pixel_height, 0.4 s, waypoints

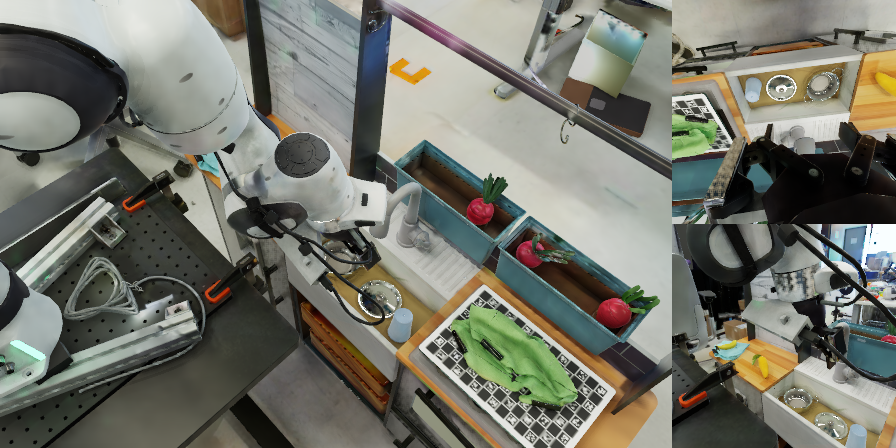R 24 876 542, 21 96 19, -61 -2 79, 85. Camera 1044, -1 83 56, 100 1 0

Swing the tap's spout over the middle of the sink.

R352245169499499499500
